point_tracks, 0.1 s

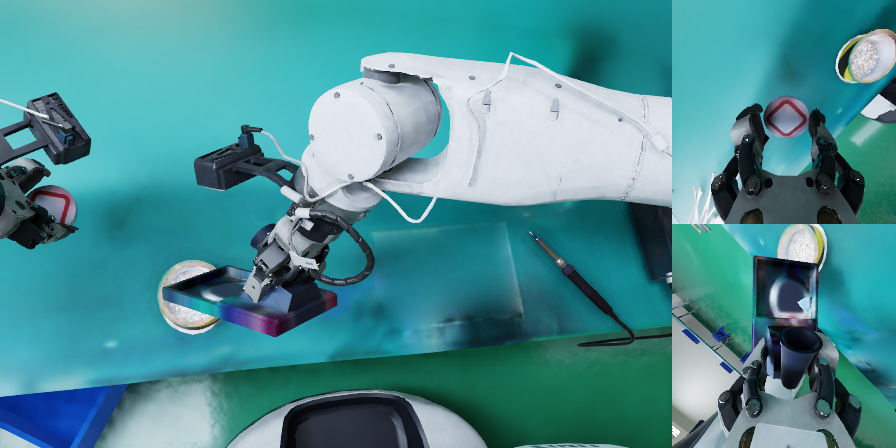R -70 62 687, -44 59 67, 58 -38 72, 56. L -336 -18 734, 15 5 99, 62 77 -13, 59. Camera 867, 11 -27 -95
0: (319.0, 214.5, 0.606)
1: (248.6, 296.9, 0.660)
2: (294.1, 265.8, 0.714)
10: (-25.5, 199.6, 0.616)
11: (67.3, 234.8, 0.729)
12: (28.9, 182.6, 0.739)

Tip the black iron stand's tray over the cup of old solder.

0: (313.4, 213.7, 0.604)
1: (254.5, 288.7, 0.670)
2: (276.4, 274.8, 0.696)
10: (-25.6, 199.4, 0.616)
11: (64.6, 231.2, 0.730)
12: (31.5, 186.1, 0.739)
